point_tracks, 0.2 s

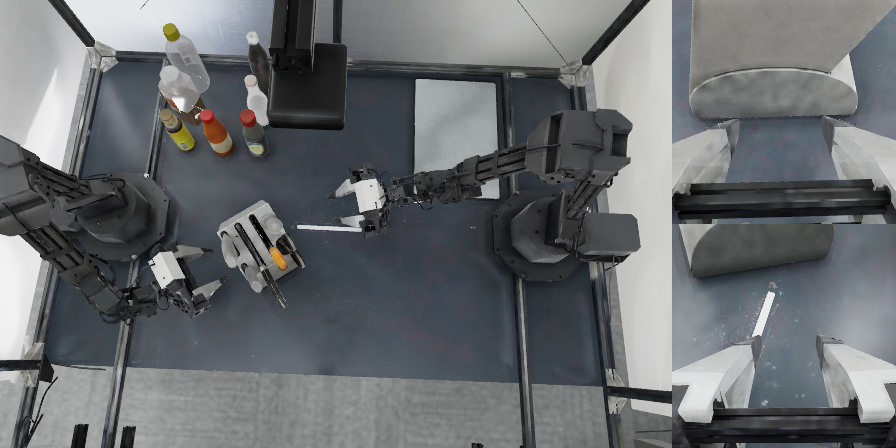R 0 -34 1012, -83 19 52, -21 -98 2, 42. L -256 91 974, 71 -30 63, 53 82 -21, 61. Camera 1037, 0 -26 -96
0: (384.4, 196.3, 0.949)
1: (338.7, 222.2, 1.011)
2: (332.8, 194.5, 1.013)
10: (160.0, 289.3, 0.898)
11: (223.7, 283.4, 0.966)
12: (205.4, 251.0, 0.983)

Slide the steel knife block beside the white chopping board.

0: (372.5, 194.1, 0.942)
1: (329.1, 225.2, 1.002)
2: (318.8, 195.3, 0.998)
10: (160.4, 289.3, 0.899)
11: (224.1, 283.5, 0.966)
12: (205.5, 250.8, 0.983)
